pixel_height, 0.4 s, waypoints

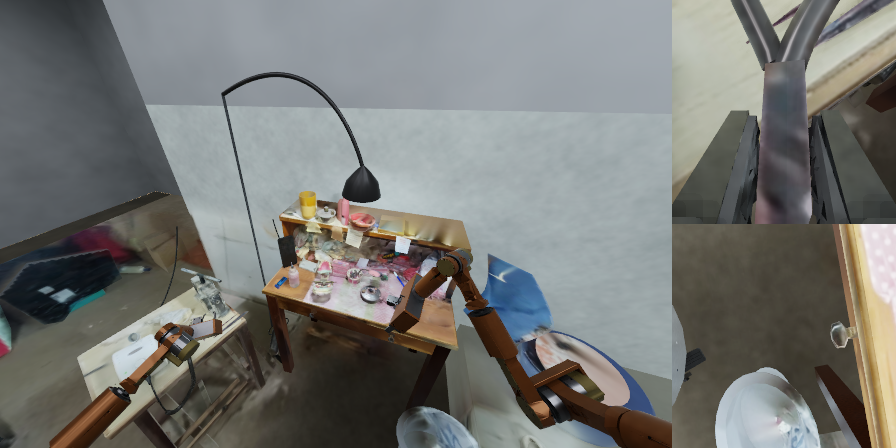R 183 624 436, -30 94 17, 49 0 87, 83. L -490 765 467, -18 85 50, 94 0 34, 11. Base. Camera 875, 0 52 85, 100 0 0

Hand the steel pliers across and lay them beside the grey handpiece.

R393318253500500500501 L203336051500485500489 B500500500
